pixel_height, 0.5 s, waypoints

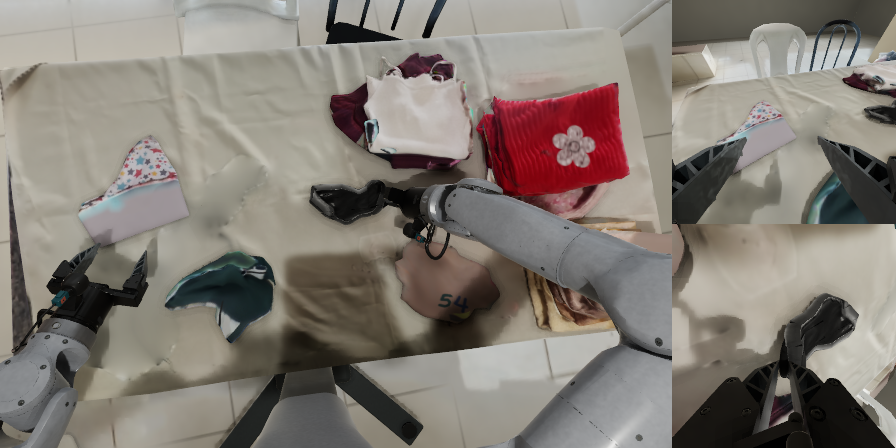R 172 856 163, -43 87 25, -86 -48 20, 9. L -343 720 32, 12 59 80, 99 0 -15, 83. Camera 901, 6 99 12, 100 -6 0

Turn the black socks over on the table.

R389199045500500500520
